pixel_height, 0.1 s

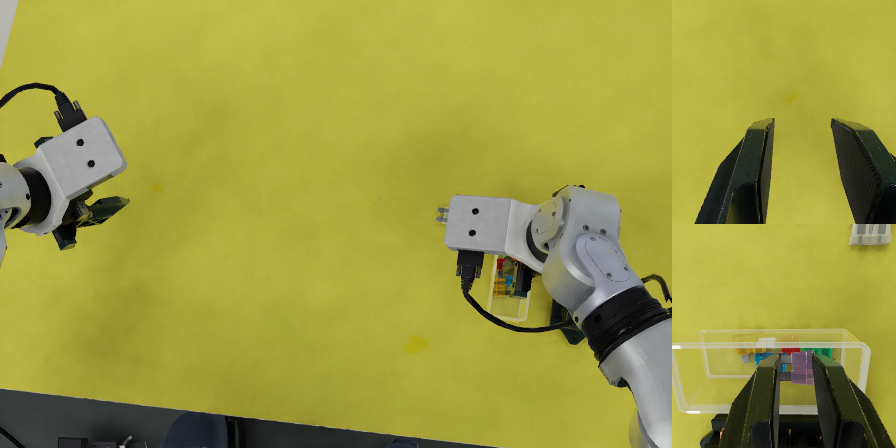R 174 968 176, -17 99 0, 17 3 98, 17. L -208 897 231, 47 83 30, 48 4 -88, 31. Camera 992, 0 98 21, 100 0 0

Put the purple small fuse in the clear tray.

R514254026502500500483 L112186094500500500501
